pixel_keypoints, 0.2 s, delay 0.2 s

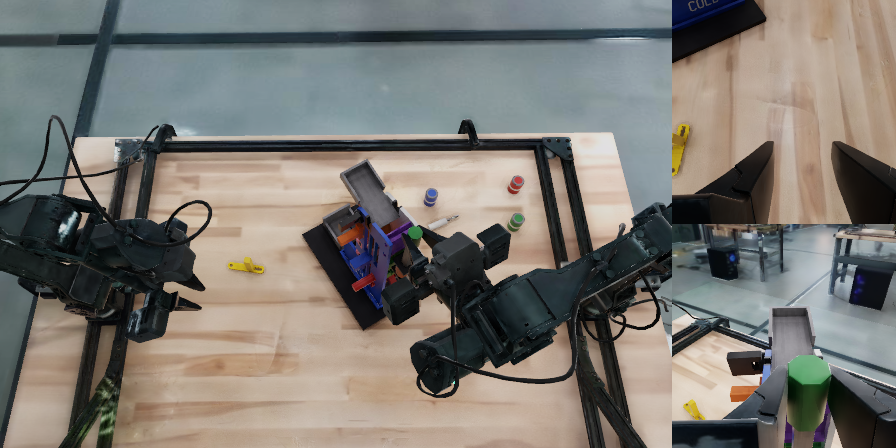R 111 19 763, -48 -64 60, 86 -46 20, 20. L -219 114 854, 58 46 67, -3 84 -55, 30. Camera 1041, -1 -43 -90

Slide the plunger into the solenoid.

R632616510573528512585518507 L297562500358633499363586502
